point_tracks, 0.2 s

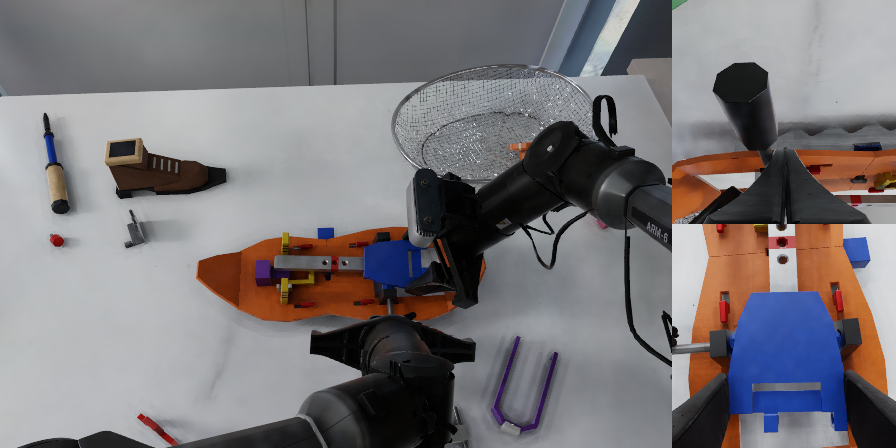R 97 45 670, -55 45 70, 2 -83 55, 66. L 56 121 631, 0 -5 100, -100 -6 0, 0. Camera 643, 0 -56 -83
0: (489.8, 215.9, 0.586)
1: (417.9, 293.4, 0.646)
2: (413.6, 231.7, 0.693)
10: (397.2, 361.9, 0.511)
11: (376.7, 329.7, 0.631)
12: (394.2, 330.6, 0.631)

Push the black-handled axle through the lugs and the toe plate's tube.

0: (489.6, 213.4, 0.588)
1: (417.5, 277.3, 0.658)
2: (413.9, 244.9, 0.683)
10: (385.0, 368.0, 0.490)
11: (366.4, 335.3, 0.610)
12: (384.5, 336.0, 0.610)
